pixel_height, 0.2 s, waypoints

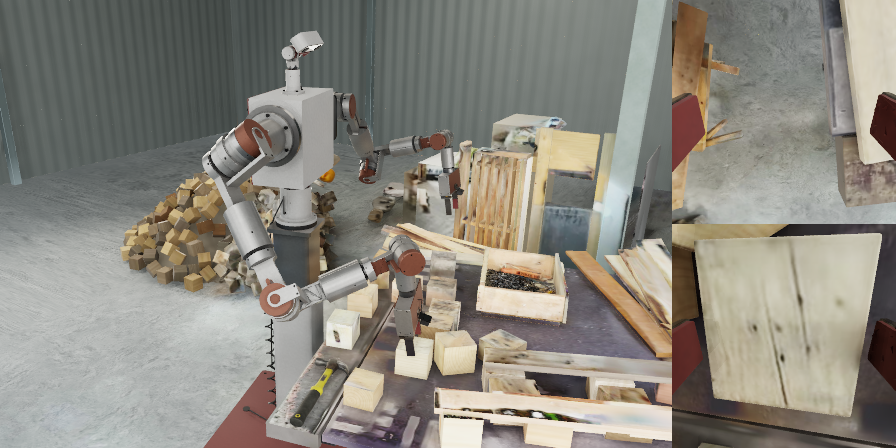R 214 857 1417, 16 98 11, -29 16 -94, 84. L 481 780 2323, 14 99 -8, -46 0 -89, 84. Base. Head 0 57. Camera 950, 0 34 94, 100 0 0

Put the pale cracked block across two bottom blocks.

R414340093498500501500 L452209170500500500500 B500500500 E500500
